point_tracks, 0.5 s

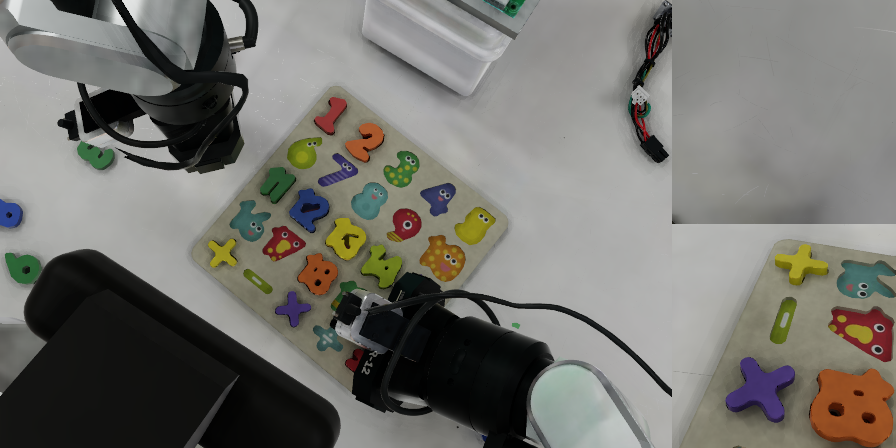R 14 93 802, -75 -24 62, 42 -89 16, 0. L -118 -94 810, 4 24 97, -23 -94 24, 50. Camera 826, 0 -18 -98
0: (457.6, 366.7, 0.728)
1: (346.4, 332.4, 0.801)
2: (355.3, 313.0, 0.804)
10: (184.6, 73.6, 0.693)
11: (204.3, 91.8, 0.818)
12: (218.6, 159.5, 0.801)

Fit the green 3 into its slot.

0: (458.9, 368.9, 0.730)
1: (348.3, 335.0, 0.803)
2: (357.2, 315.7, 0.806)
10: (42.5, 84.7, 0.667)
11: (67.6, 100.4, 0.790)
12: (108.8, 160.2, 0.779)
